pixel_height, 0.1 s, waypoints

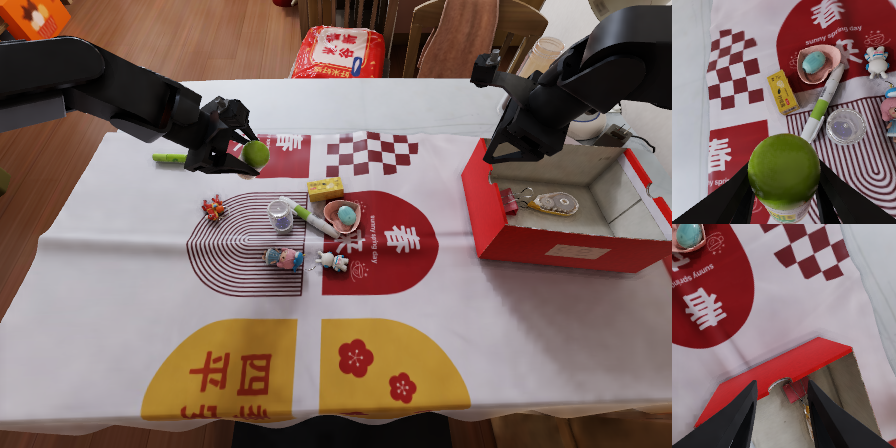R 241 331 320, -20 96 21, 48 -9 87, 39. L -131 374 334, 66 74 12, -14 28 -95, 43. Base. Camera 500, 1 87 49, 100 -1 0

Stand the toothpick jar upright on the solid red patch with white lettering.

R447160154489528494498 L249141123491482475494
